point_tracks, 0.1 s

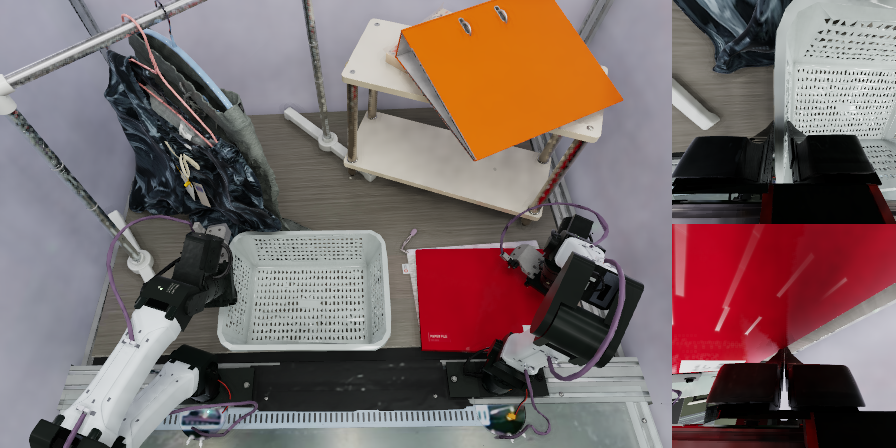R 515 186 975, 30 50 81, 72 -67 15, 0. L -229 144 931, 9 -5 100, 99 -7 -9, 17. Camera 961, -3 -51 -86
0: (572.5, 285.9, 0.877)
1: (562.0, 309.8, 0.973)
2: (567.7, 303.5, 0.976)
10: (208.4, 304.0, 0.812)
11: (238.0, 290.7, 0.930)
12: (221.3, 291.7, 0.933)

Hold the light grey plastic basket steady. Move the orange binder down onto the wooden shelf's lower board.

0: (554.1, 286.8, 0.879)
1: (543.4, 309.9, 0.976)
2: (549.5, 304.0, 0.979)
10: (208.8, 302.2, 0.813)
11: (235.5, 288.3, 0.930)
12: (226.5, 288.8, 0.933)
